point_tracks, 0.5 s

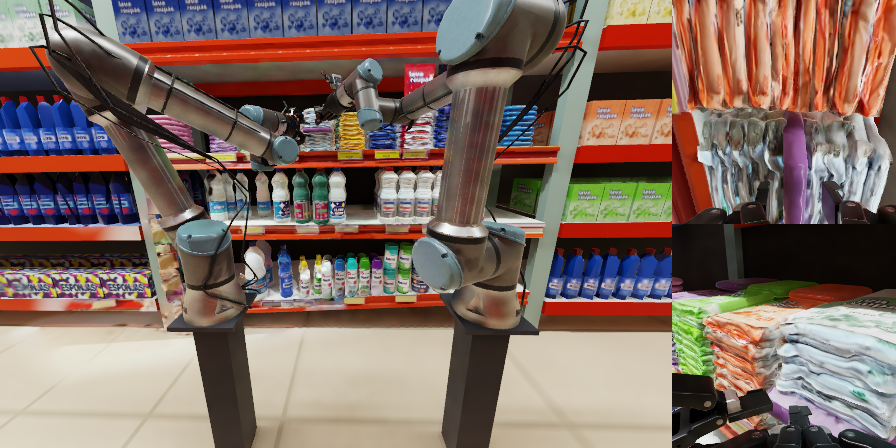R -73 -413 980, -59 16 79, 77 -17 61, 0. L -119 -385 993, 46 -22 86, -2 -97 -24, 42. Camera -49, -2 -97 -25
0: (335.4, 105.3, 0.885)
1: (315.8, 121.4, 0.974)
2: (320.0, 121.9, 0.987)
10: (288.3, 126.2, 0.890)
11: (306.5, 121.8, 0.986)
12: (307.1, 137.8, 1.001)

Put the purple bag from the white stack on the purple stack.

0: (333.8, 106.3, 0.900)
1: (314.3, 122.1, 0.988)
2: (318.4, 122.5, 1.001)
10: (289.0, 126.4, 0.900)
11: (306.9, 121.8, 0.996)
12: (307.6, 137.8, 1.011)
